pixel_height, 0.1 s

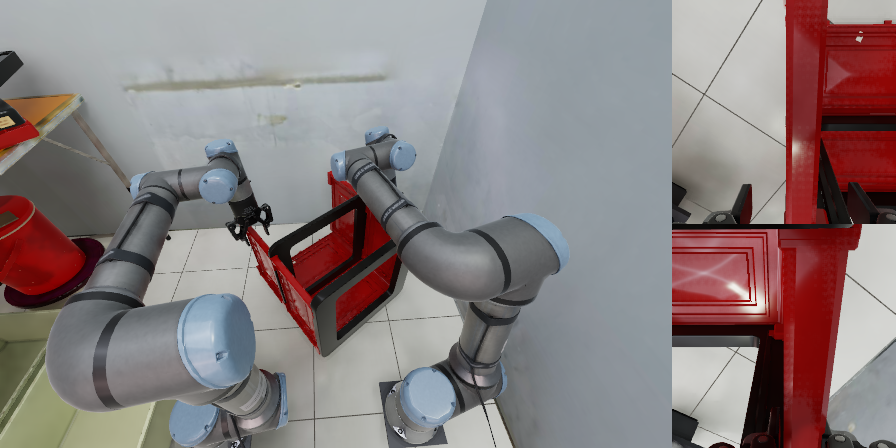R 187 698 671, 23 94 -26, 76 -1 65, 26. L -265 672 570, 12 98 -14, 76 0 64, 67. Camera 1062, -1 73 68, 100 1 0

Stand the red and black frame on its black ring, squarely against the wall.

R391220364500500500475 L254233395495499496499
